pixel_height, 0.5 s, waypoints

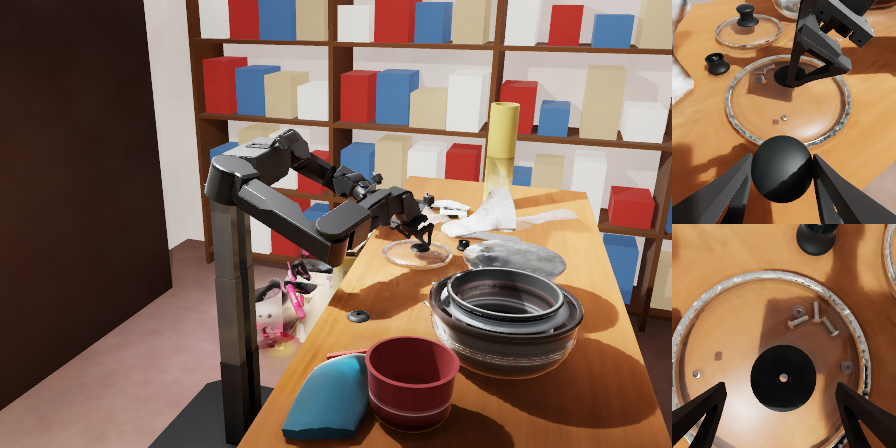R 254 694 1763, 39 88 28, 58 0 -82, 84. L 157 667 1899, 58 50 -64, -74 1 -67, 46. Base. Camera 758, 0 34 94, 100 0 0

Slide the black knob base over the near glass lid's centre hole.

R419240060500498501501 L383217089500500501493 B500500500
